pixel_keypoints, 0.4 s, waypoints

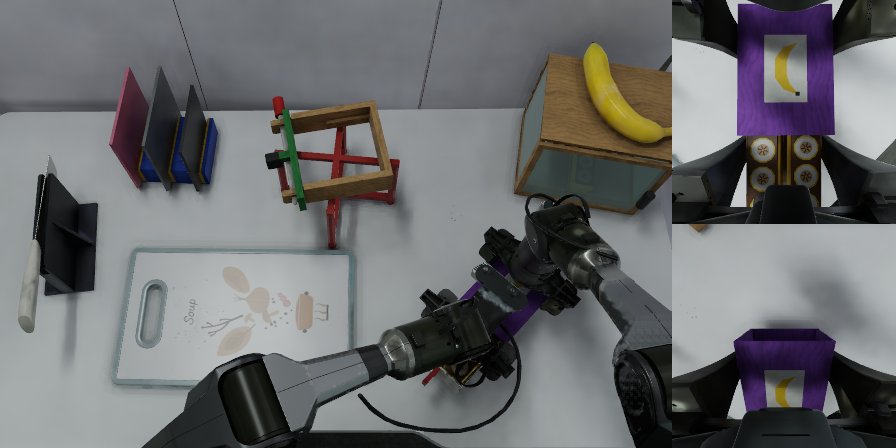R 277 88 981, 6 37 93, 72 63 -30, 90. L 198 162 953, 24 17 95, 70 65 -30, 83. Camera 999, -2 -41 -91

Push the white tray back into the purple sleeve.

R693561536652564530702627536 L625671539652703537608642532
